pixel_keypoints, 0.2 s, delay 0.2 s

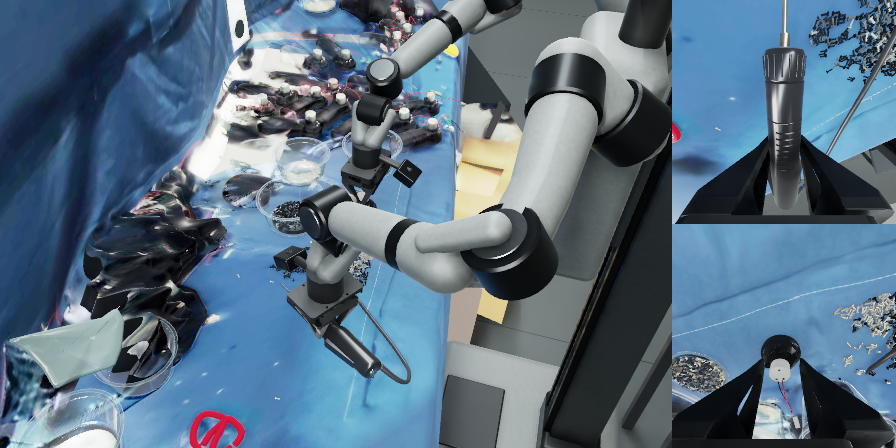R 60 -58 1325, 1 73 68, -47 60 -65, 43. L -16 166 1052, 0 73 68, 77 -44 47, 33. Camera 900, 0 -74 -68

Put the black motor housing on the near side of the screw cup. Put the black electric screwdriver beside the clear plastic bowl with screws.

R535321467541384472525412468 L489578500495648493485657508
